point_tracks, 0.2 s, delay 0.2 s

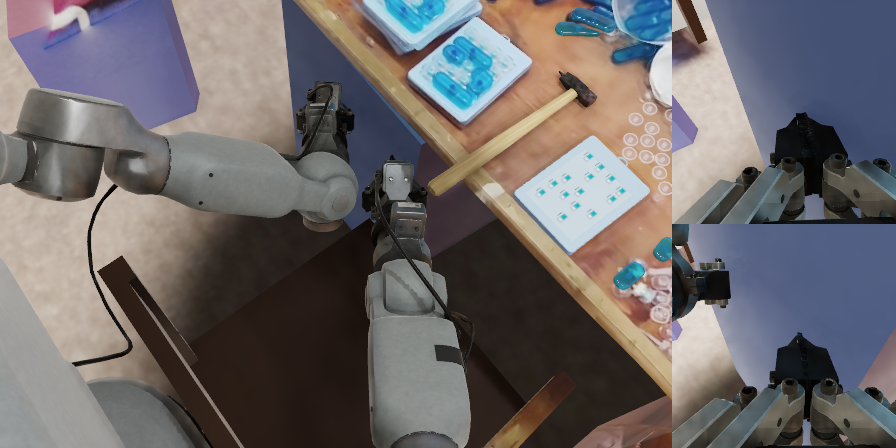R 86 -98 1129, 2 -61 79, 100 2 -2, 0. L -17 -221 1254, 0 -56 83, 100 0 0, 0. Camera 777, 0 -40 -92
0: (395.1, 206.8, 1.034)
1: (385.5, 160.4, 1.129)
2: (398.4, 160.7, 1.129)
10: (325.1, 126.1, 1.154)
11: (331.7, 95.1, 1.254)
12: (320.0, 95.1, 1.254)

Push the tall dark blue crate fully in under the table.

0: (387.1, 211.4, 1.030)
1: (377.2, 164.8, 1.125)
2: (390.2, 164.9, 1.125)
10: (317.3, 127.0, 1.150)
11: (324.6, 95.7, 1.250)
12: (312.9, 95.7, 1.250)
